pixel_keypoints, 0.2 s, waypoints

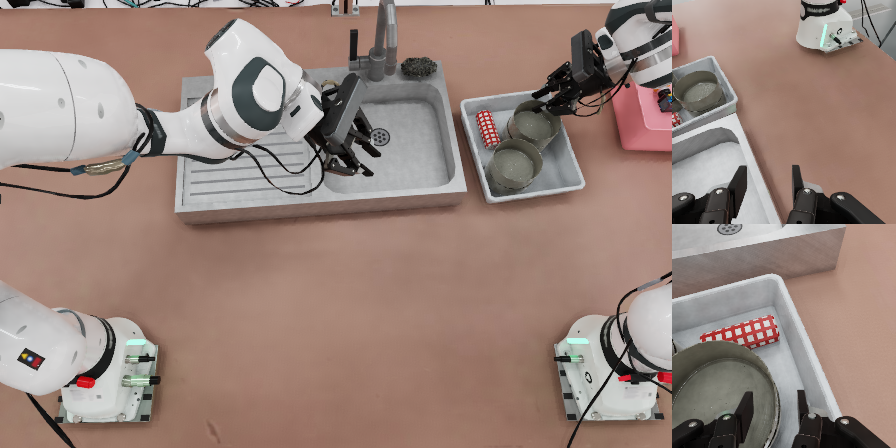R 505 -305 1136, -59 20 78, 15 -92 35, 41. L 66 -118 871, 68 46 58, -37 89 -27, 41. Camera 1037, -1 -36 -93

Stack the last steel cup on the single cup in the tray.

R776263436723319439722283443 L492355500
